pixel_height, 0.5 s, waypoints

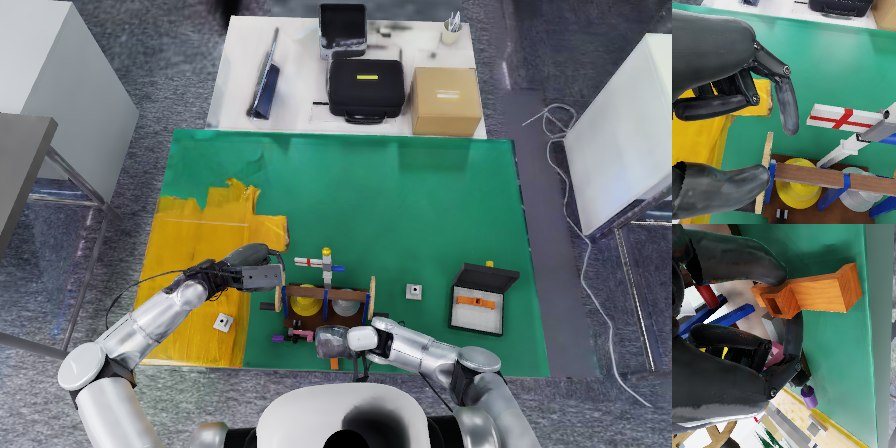R 2 1314 206, -2 97 26, -100 -1 -7, 18, tips 65 134 61, 40 129 141, 26 99 68, 2 107 71, -20 113 68. L -132 1044 337, 65 74 -20, -47 17 -87, 30, tips 51 -124 90, 6 -131 147, -8 -97 68, -29 -99 69, -49 -98 67. Camera 1326, 1 91 41, 100 -1 0

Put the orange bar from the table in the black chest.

R333351013500500500482 L275285274506500500504t500500499i500501500
